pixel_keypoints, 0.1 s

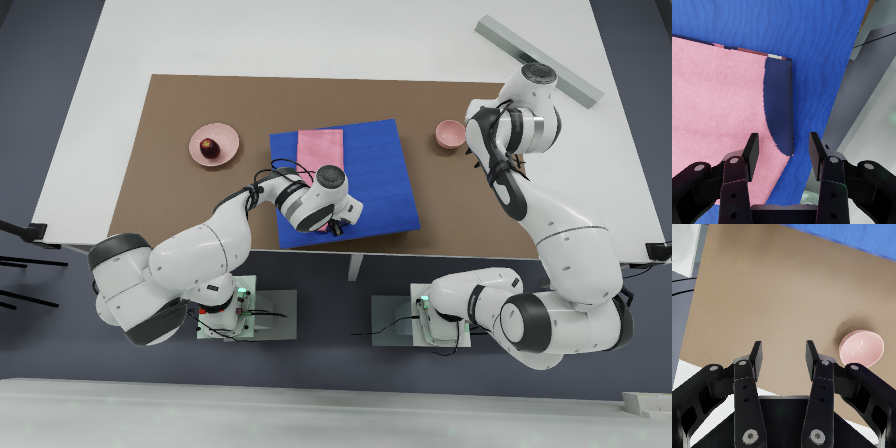R 416 -198 996, 1 32 95, -40 -87 30, 47. L -15 1 1107, -1 33 94, 35 88 -31, 49. Camera 1179, 0 -33 -94

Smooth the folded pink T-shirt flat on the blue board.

R654368500642414501632391499 L494484513498515513493492510
